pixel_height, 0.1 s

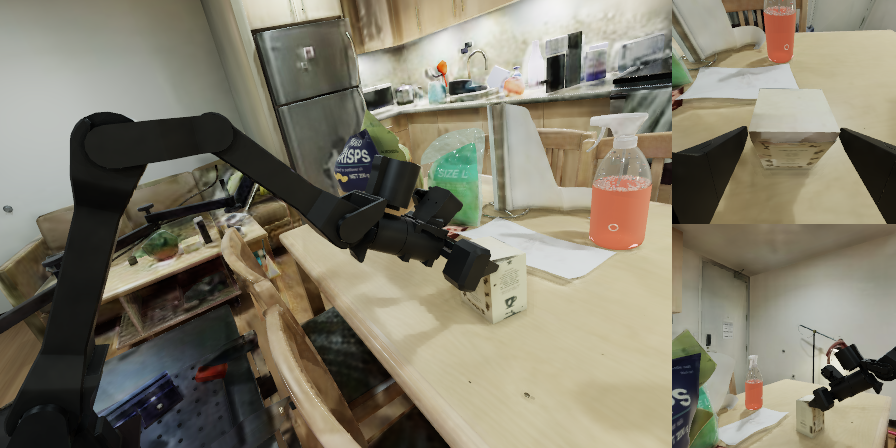R 154 293 464, 80 55 24, 29 -1 -96, 86. Camera 408, -9 38 92, 97 23 0

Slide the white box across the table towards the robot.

R474256112500500500500
